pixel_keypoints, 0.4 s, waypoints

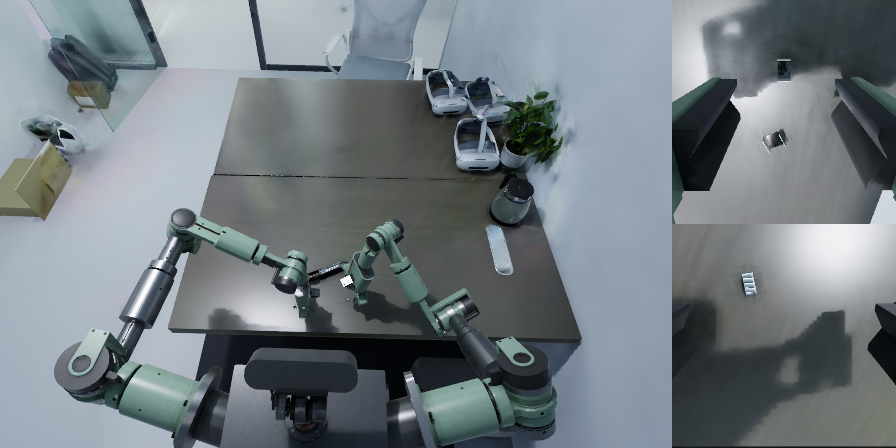R 53 235 1311, -17 55 82, -37 -80 46, 75. L -107 280 1281, -1 56 83, 7 82 -56, 47. Camera 1249, 1 -56 -83

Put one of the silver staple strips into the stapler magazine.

R521579495523621492509588494 L467600500469637498469606502
